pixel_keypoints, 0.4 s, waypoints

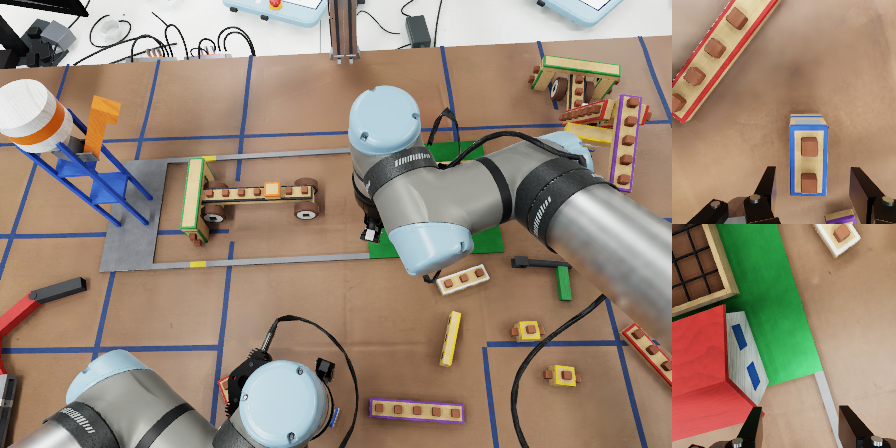R 73 -9 750, 7 32 94, -26 92 -29, 51. L -33 294 685, 5 41 91, 36 -86 37, 52. Camera 828, -5 -41 -91

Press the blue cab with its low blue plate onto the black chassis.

R668528434644518447626579450 L471773500487745499472809502
